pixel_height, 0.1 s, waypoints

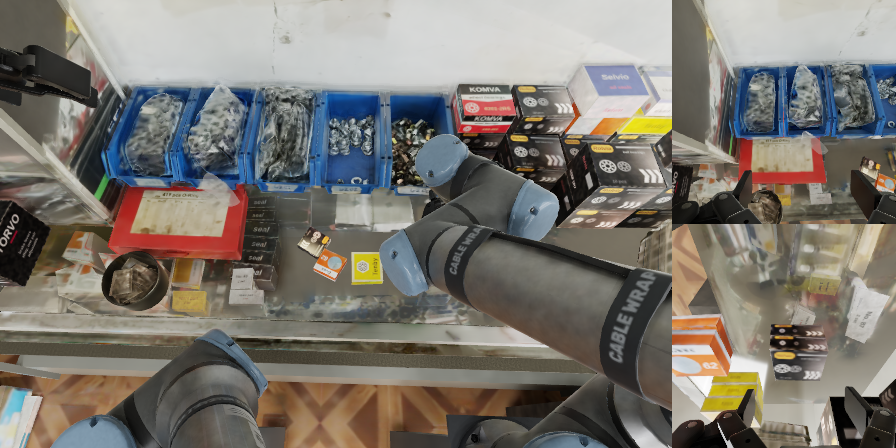R 334 667 327, 61 79 -2, 3 1 100, 81. L -321 302 329, 4 87 48, 100 -1 -7, 88. Camera 734, -1 88 48, 100 1 0

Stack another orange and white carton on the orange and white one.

R511233089500500500506
